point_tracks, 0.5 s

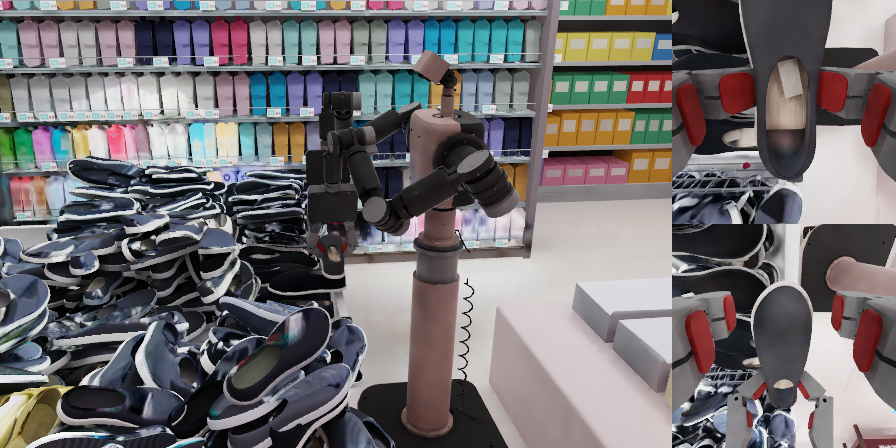R -23 14 1988, 2 98 19, 100 -4 7, 106. L -13 100 1870, -2 78 63, 100 -3 6, 23. Camera 1015, 0 -94 -34
0: (328.4, 192.7, 1.966)
1: (310.5, 228.7, 1.984)
2: (347.8, 227.4, 1.993)
10: (332.5, 226.3, 1.794)
11: (338.9, 255.5, 1.871)
12: (325.2, 255.9, 1.868)

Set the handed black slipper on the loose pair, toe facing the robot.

0: (329.5, 195.5, 1.962)
1: (310.7, 231.2, 1.980)
2: (348.1, 230.6, 1.991)
10: (332.1, 223.8, 1.794)
11: (335.4, 253.3, 1.870)
12: (328.4, 253.6, 1.869)
